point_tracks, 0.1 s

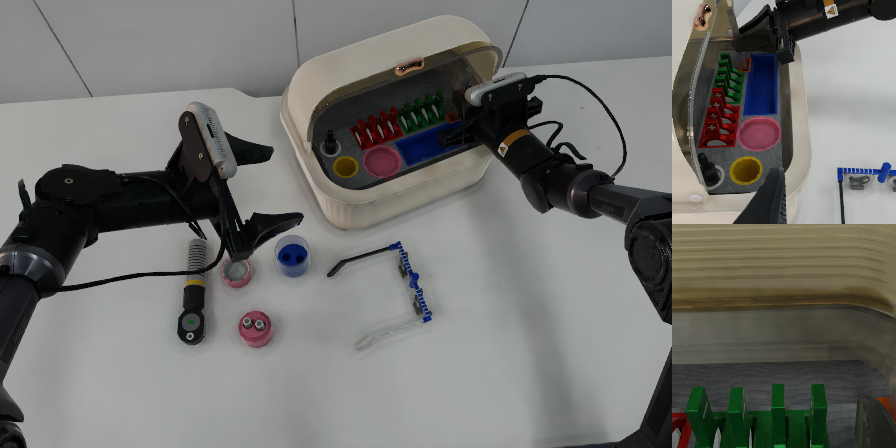R 202 -199 906, -37 -65 67, 92 -35 17, 16. L -70 -44 676, 83 -14 54, 39 83 -40, 89. Camera 896, 0 -44 -90
0: (508.8, 138.9, 0.826)
1: (455.0, 100.3, 0.903)
2: (475.2, 93.1, 0.909)
10: (174.8, 197.7, 0.612)
11: (292.7, 225.1, 0.655)
12: (259.8, 149.7, 0.698)

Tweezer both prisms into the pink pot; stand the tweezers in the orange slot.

0: (507.3, 145.8, 0.835)
1: (454.9, 107.4, 0.913)
2: (473.2, 100.9, 0.919)
10: (174.8, 197.9, 0.612)
11: (292.9, 225.6, 0.654)
12: (259.6, 149.4, 0.698)
